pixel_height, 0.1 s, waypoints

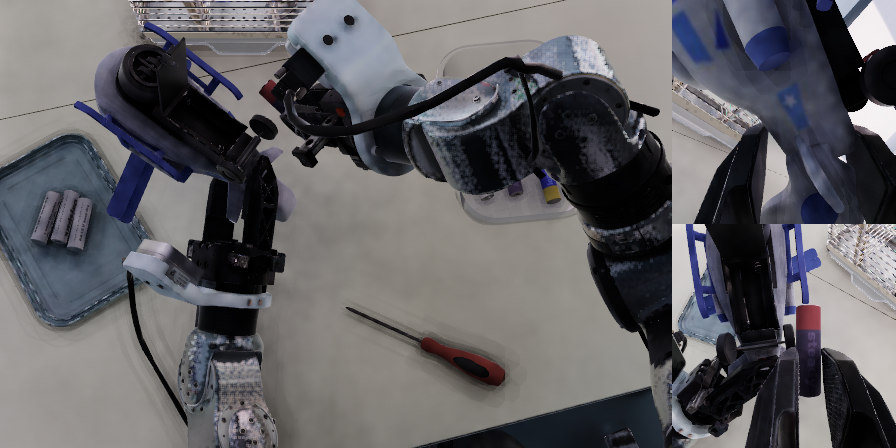R -27 520 270, -64 64 42, 62 11 78, 13. L -73 585 254, 11 -34 93, 67 -67 -32, 40. Camera 700, 0 94 33, 100 0 0

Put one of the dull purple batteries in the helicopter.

R246118195506484508487 L246170115500500500460
